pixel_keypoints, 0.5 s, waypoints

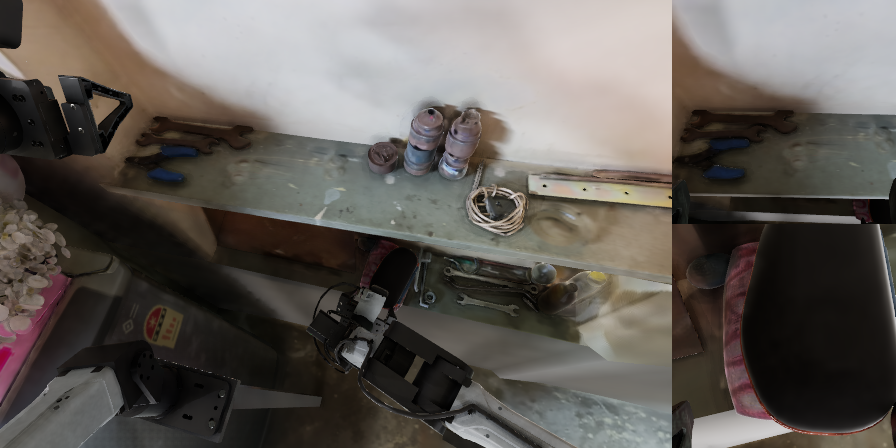R 94 202 929, 37 -39 84, 90 38 -22, 98. L -272 -133 380, 23 -49 84, 97 14 -18, 98. Camera 1013, -11 -45 -89

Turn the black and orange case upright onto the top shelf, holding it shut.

R526662505519605509563636502 L128357500
